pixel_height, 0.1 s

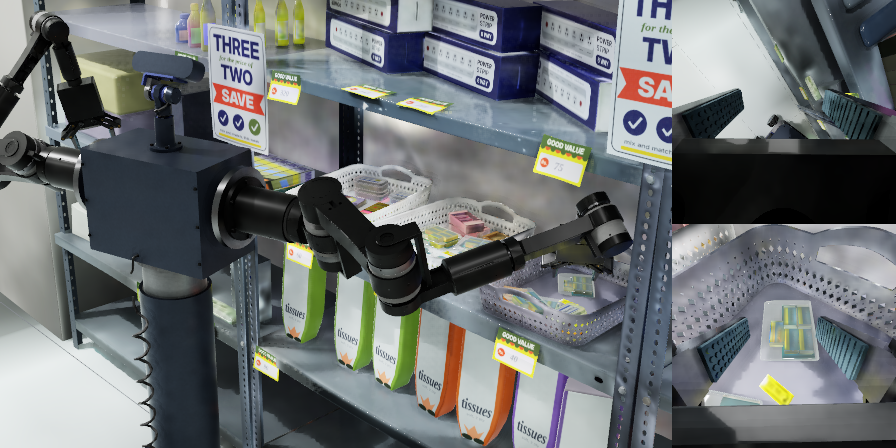R 496 825 1791, 13 70 70, 98 1 -20, 71. L -621 744 2373, 15 96 26, 97 -19 15, 84. Base. Camera 869, 0 37 93, 100 0 0

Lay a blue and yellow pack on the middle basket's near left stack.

R563277047506499502501 B500500500
